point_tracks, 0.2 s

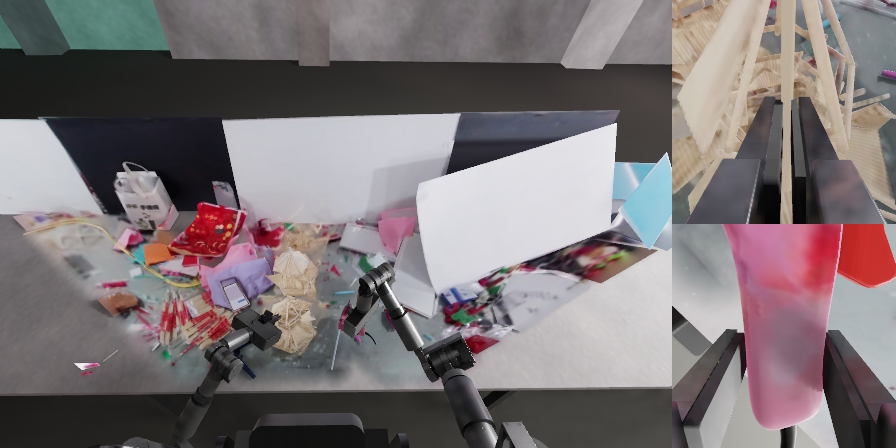R 87 384 1212, -2 67 74, 62 -57 54, 27. L -218 347 1224, 46 -8 89, 82 43 -38, 3. Camera 1373, 2 -67 -74
0: (362.2, 313.0, 1.124)
1: (355.8, 333.3, 1.200)
2: (363.3, 323.8, 1.225)
10: (255.6, 329.3, 1.117)
11: (279.6, 319.1, 1.219)
12: (275.0, 315.8, 1.228)

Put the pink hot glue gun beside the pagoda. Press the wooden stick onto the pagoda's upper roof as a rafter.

0: (374.4, 314.2, 1.158)
1: (369.4, 331.3, 1.241)
2: (372.4, 327.4, 1.252)
10: (256.9, 328.8, 1.122)
11: (280.4, 318.7, 1.225)
12: (276.3, 315.8, 1.233)
